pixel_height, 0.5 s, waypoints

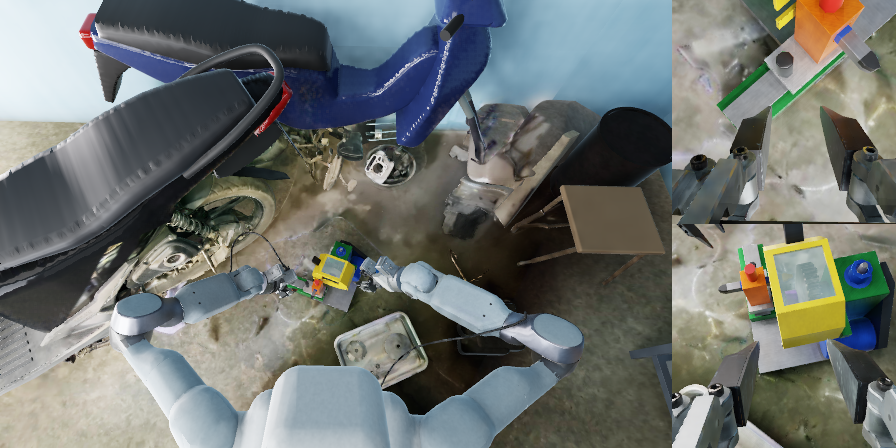R 90 1256 408, -49 82 29, 51 0 86, 46. L -148 1403 419, 40 89 22, 46 1 -89, 32. Camera 1557, 1 90 44, 100 -1 0

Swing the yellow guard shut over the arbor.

R359277301500500500501 L286293205500501499501
